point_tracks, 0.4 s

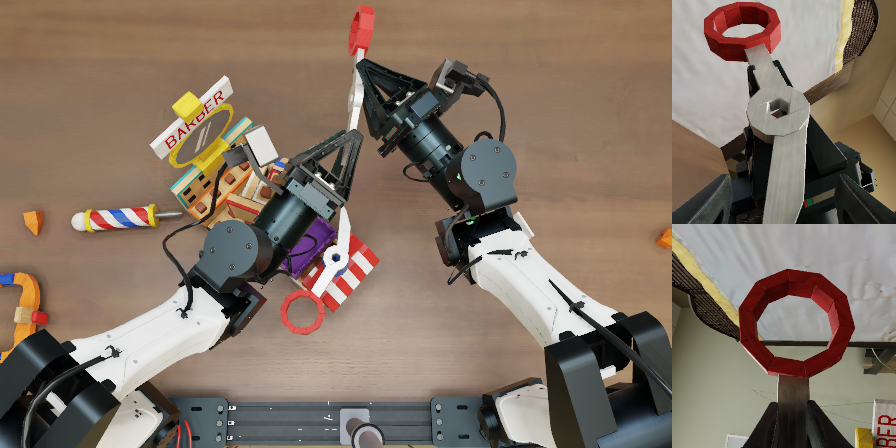R 35 -177 667, -66 -75 1, -23 21 95, 15. L 13 -97 663, 62 -79 0, 21 16 -97, 51. Camera 896, 1 -29 -96
0: (433.2, 150.2, 0.666)
1: (370.1, 66.1, 0.650)
2: (361.8, 79.9, 0.684)
10: (283.6, 221.6, 0.662)
11: (354.4, 141.0, 0.628)
12: (340.5, 139.9, 0.697)

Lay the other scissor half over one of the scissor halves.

0: (433.2, 150.2, 0.666)
1: (368.2, 69.2, 0.658)
2: (363.5, 77.1, 0.677)
10: (285.9, 218.2, 0.662)
11: (356.5, 137.3, 0.628)
12: (342.7, 136.5, 0.696)
